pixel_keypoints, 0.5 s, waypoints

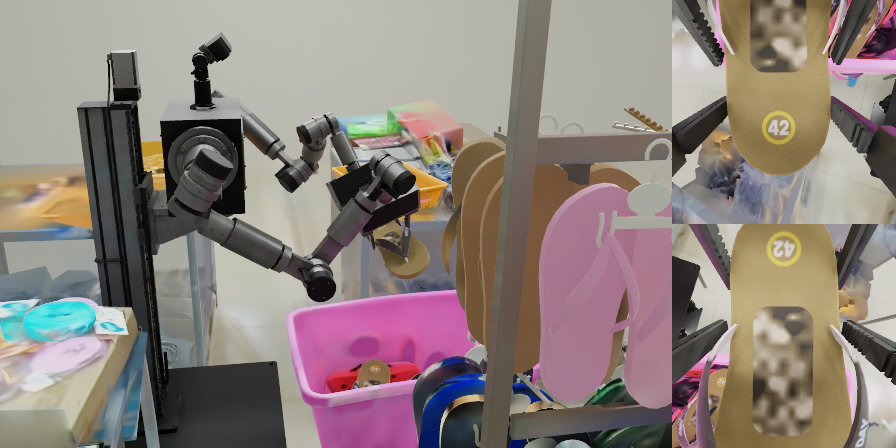R 138 32 1748, 14 54 83, 89 -43 13, 92. L 122 15 1789, 44 89 10, -89 45 -12, 80. Camera 1511, 0 -94 -34

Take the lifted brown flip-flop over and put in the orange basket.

R549472489534527490572499490 L527447500537516501556501499
